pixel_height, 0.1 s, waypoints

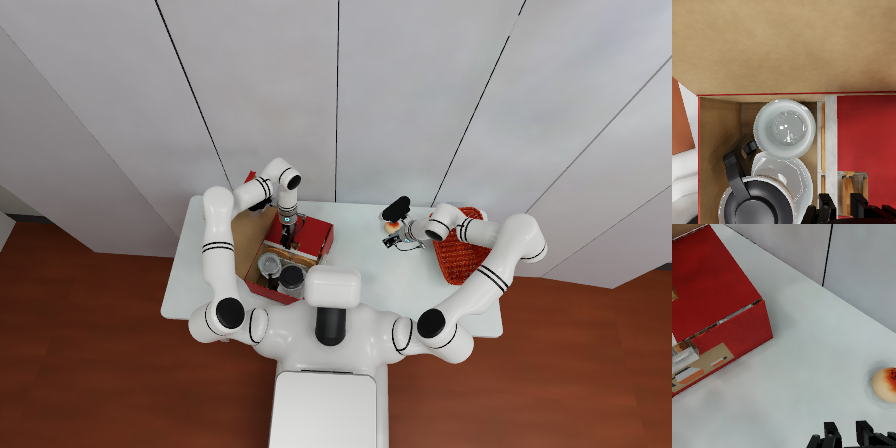R 180 1148 534, -25 92 30, 76 0 64, 20. L -149 1179 533, -6 98 -17, 33 18 93, 21. Camera 1355, 1 89 46, 100 -1 0

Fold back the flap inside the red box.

R389239208498499499499 L290244171500500500505
